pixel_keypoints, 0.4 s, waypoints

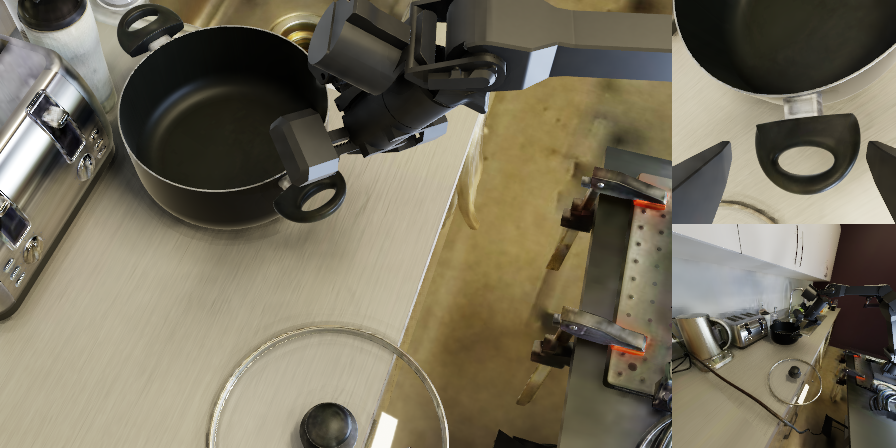R -9 -70 807, -51 27 82, 76 -30 57, 67. Camera 830, 0 -51 -86

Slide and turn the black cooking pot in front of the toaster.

R546266553463316573533336546
